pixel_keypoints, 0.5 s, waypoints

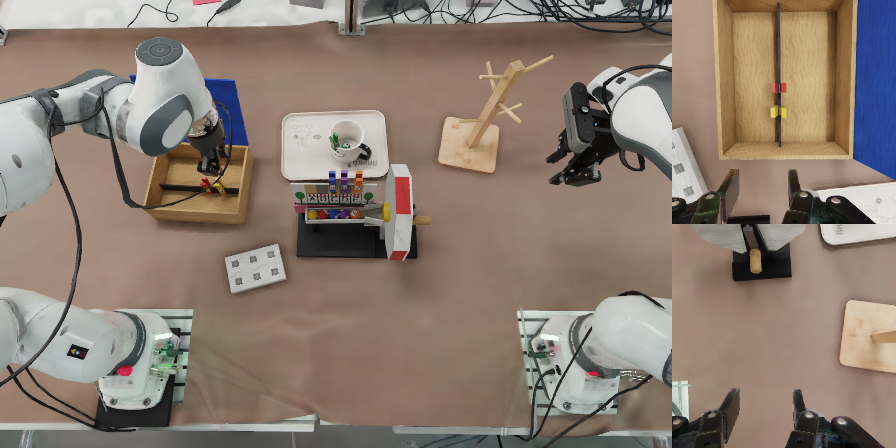R 447 -112 816, -21 36 91, 8 -92 39, 45. L -270 -144 939, -1 35 94, 6 -93 35, 41. Camera 1046, -1 -32 -95

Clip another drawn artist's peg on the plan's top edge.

R765369500720437501716400499 L344388587365405578360441579
